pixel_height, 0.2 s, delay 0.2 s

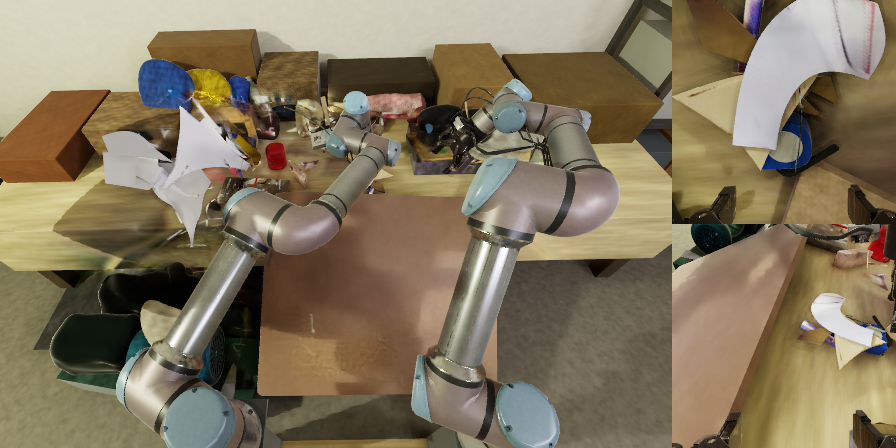R 334 761 875, -55 84 -1, -23 -14 96, 88. L 92 837 1033, 14 91 38, -99 10 14, 88. Camera 922, -2 78 63, 100 2 0

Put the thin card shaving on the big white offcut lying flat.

R439163161500500500501 L364155075501500507449
